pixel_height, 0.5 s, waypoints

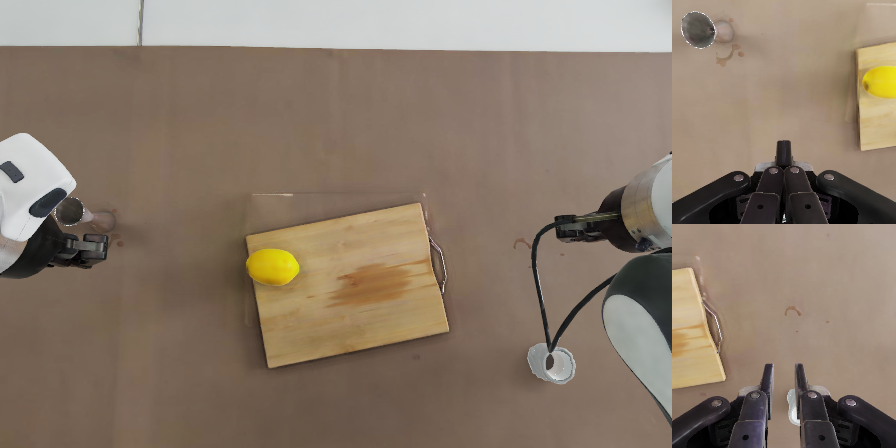R 338 613 76, 3 100 -1, 100 -3 4, 19. L -299 567 38, 1 100 -8, 100 0 2, 0. Camera 856, 2 99 14, 100 -2 0

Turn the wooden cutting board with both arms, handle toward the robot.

R459260079501482503501 L229335182506489500500
